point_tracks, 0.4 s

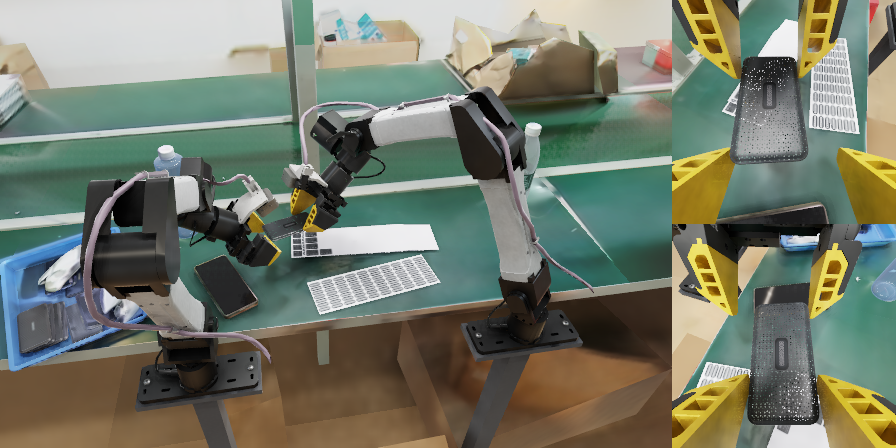R -70 -12 987, -64 75 17, -47 -56 68, 55. L -138 31 957, 70 29 66, 44 55 -71, 83. Camera 754, 0 -77 -64
0: (339.7, 174.0, 0.967)
1: (310.4, 228.4, 0.962)
2: (295.1, 208.6, 1.013)
10: (216.0, 222.3, 0.877)
11: (276.4, 254.7, 0.920)
12: (258.9, 225.3, 0.993)

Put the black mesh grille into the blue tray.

0: (339.7, 173.9, 0.967)
1: (309.3, 226.9, 0.966)
2: (296.2, 209.8, 1.010)
10: (222.3, 213.1, 0.882)
11: (281.7, 245.4, 0.929)
12: (262.0, 216.8, 1.000)
